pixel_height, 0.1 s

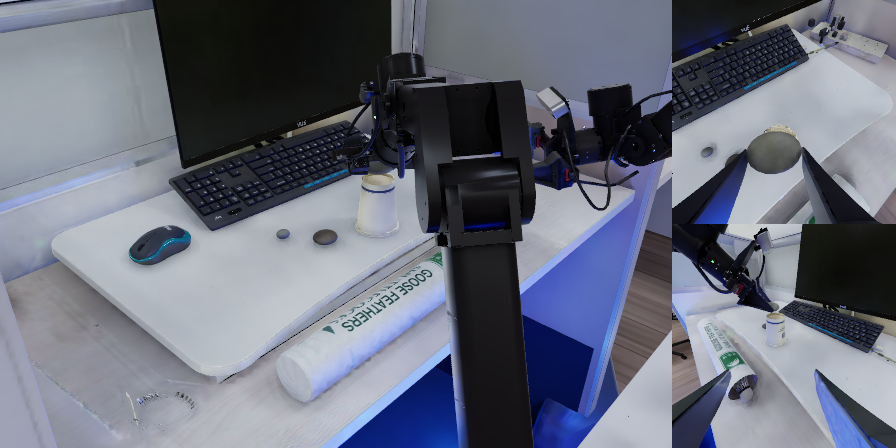R 273 407 926, -98 17 -6, -6 -1 100, 87. L 67 397 887, -14 66 74, 98 -1 20, 56. Camera 516, 0 49 87, 100 0 0

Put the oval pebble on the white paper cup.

R507162109500500500501 L379169111498501500497
